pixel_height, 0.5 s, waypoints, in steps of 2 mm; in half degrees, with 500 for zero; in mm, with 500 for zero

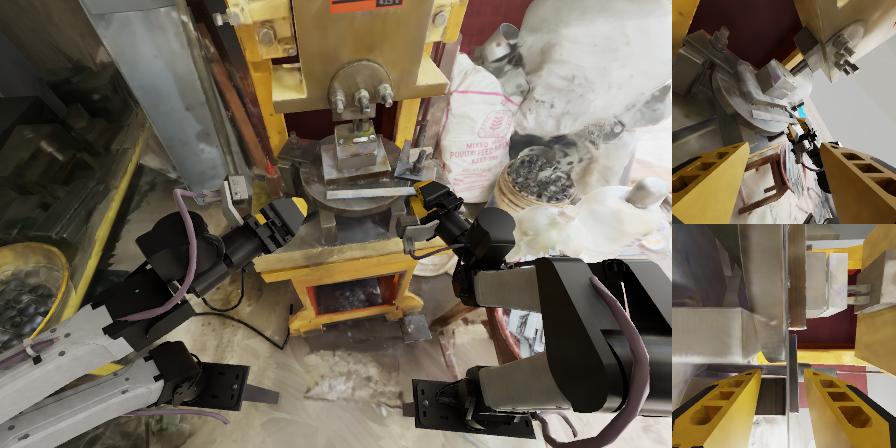R 156 470 394, -50 2 87, 0 -100 2, 41. L -96 378 290, 65 15 75, 55 -76 -33, 71. Camera 1353, -4 82 56, 100 4 0

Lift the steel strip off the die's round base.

R416190444502500500499 L291210487500500500500
